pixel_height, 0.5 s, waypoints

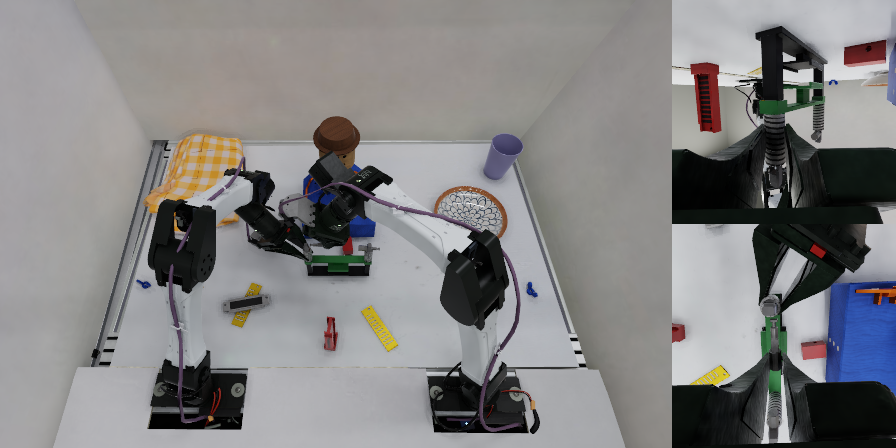R -40 787 439, -51 86 1, 0 -1 100, 12. L -93 845 440, 62 70 -36, 50 -1 86, 20. Camera 935, -2 85 53, 100 2 0

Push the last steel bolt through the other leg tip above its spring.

R325245140499502496488 L303258060504503509480
